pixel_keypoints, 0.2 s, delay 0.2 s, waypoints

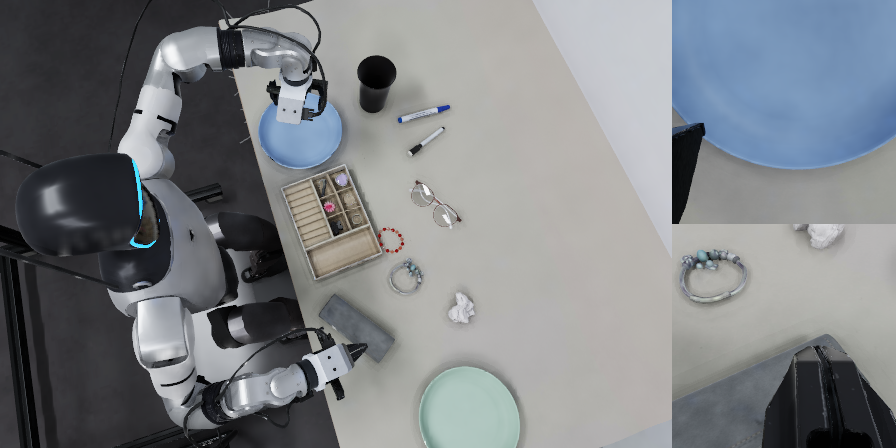R 48 228 779, 82 -24 52, 42 87 -26, 0. L -77 -250 897, -2 26 97, -99 -16 2, 83. Camera 913, 0 -26 -97

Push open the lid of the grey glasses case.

R449712513502673523506688523 L460271501439317502490328500
